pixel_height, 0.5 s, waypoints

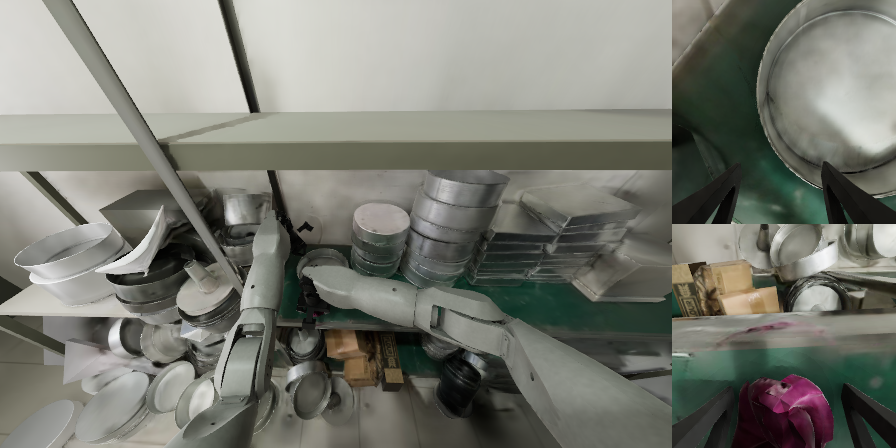R -90 717 393, 0 100 2, -100 0 8, 77. L -172 598 610, 24 94 22, 61 3 -79, 59. Base. Camera 730, -1 60 80, 100 1 0

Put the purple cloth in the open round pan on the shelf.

R317311013500500499508 L300250132500500500501 B500500500
